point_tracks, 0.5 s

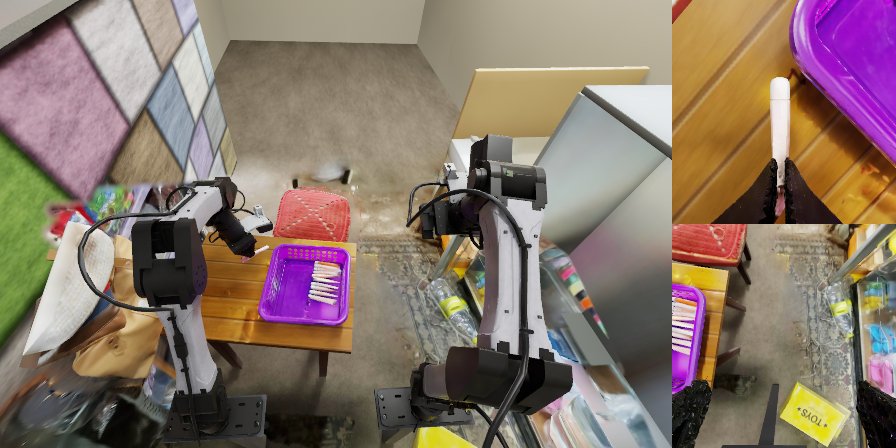R 231 9 653, -3 25 97, 100 -2 4, 94. L -247 84 889, 24 63 74, 61 50 -61, 7. Camera 810, 1 -64 -76
0: (471.2, 212.1, 0.536)
1: (418.5, 229.1, 0.650)
2: (471.7, 227.8, 0.655)
10: (229.6, 227.5, 0.800)
11: (252.2, 255.9, 0.881)
12: (248.1, 250.7, 0.897)

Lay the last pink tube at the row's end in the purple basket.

0: (471.2, 212.1, 0.536)
1: (418.6, 229.1, 0.650)
2: (471.8, 227.9, 0.655)
10: (227.9, 223.3, 0.780)
11: (252.2, 248.6, 0.870)
12: (244.7, 250.8, 0.871)
